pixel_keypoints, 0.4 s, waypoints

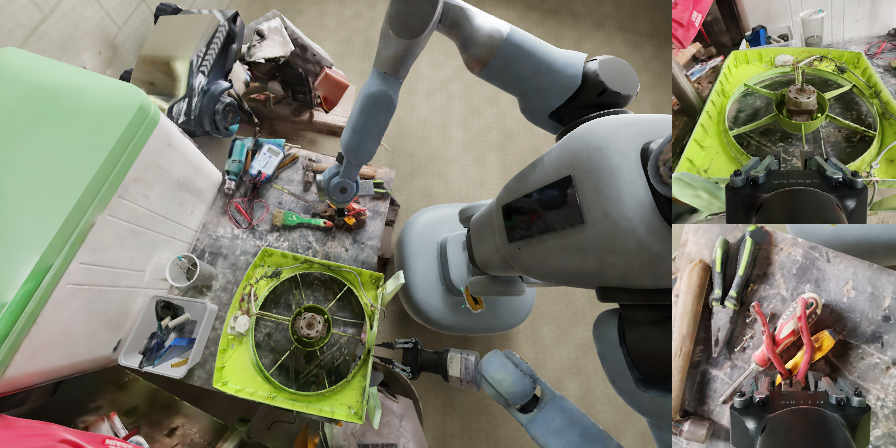R 11 -50 944, -1 17 99, 11 98 -17, 40. L 105 335 709, -80 11 60, 21 -87 44, 24. Camera 928, 0 -27 -96

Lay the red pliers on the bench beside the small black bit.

R505462468503472469504480476 L584702500541676500538703500
